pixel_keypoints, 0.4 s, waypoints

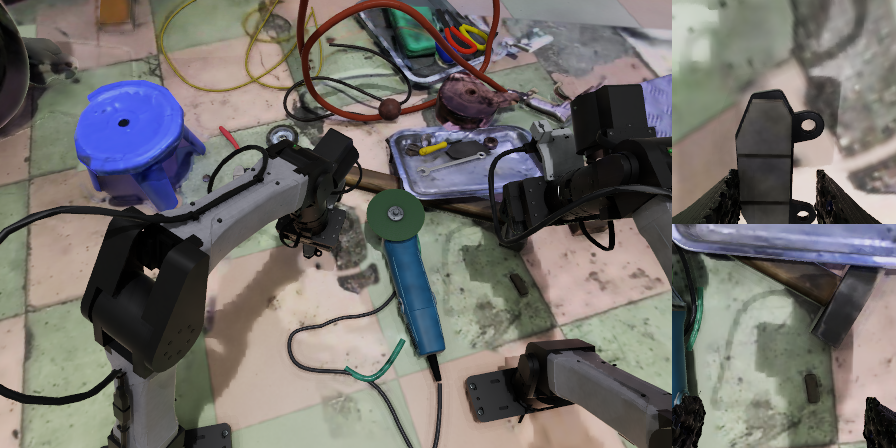R 287 -23 647, -7 12 99, 98 -15 8, 79. L -38 28 786, 3 39 92, 95 27 -15, 38. Camera 772, -1 -47 -88

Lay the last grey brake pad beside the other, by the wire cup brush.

R743454500659486500725470500 L434368599452416595432421580
